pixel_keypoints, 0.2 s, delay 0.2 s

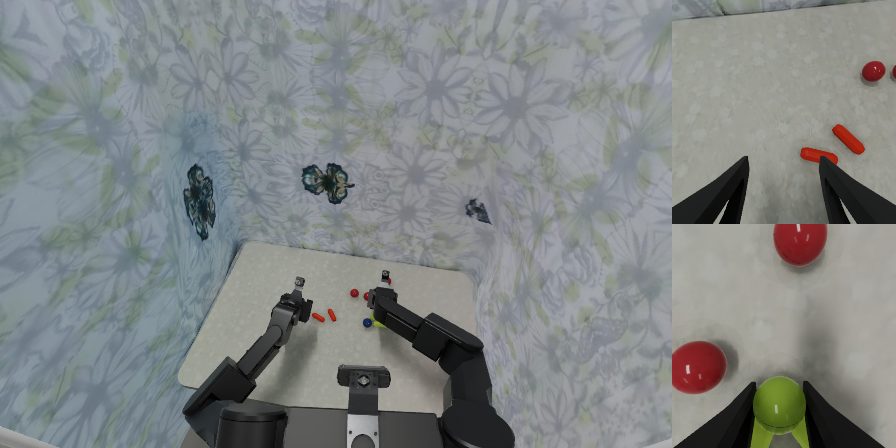R 171 301 1281, 7 36 93, 98 13 -12, 33. L -117 271 1171, 21 -1 98, 95 23 -20, 51. Camera 1162, 1 -68 -73

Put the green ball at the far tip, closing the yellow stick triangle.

R547612501539618500550621501 L455630500475620501458613499
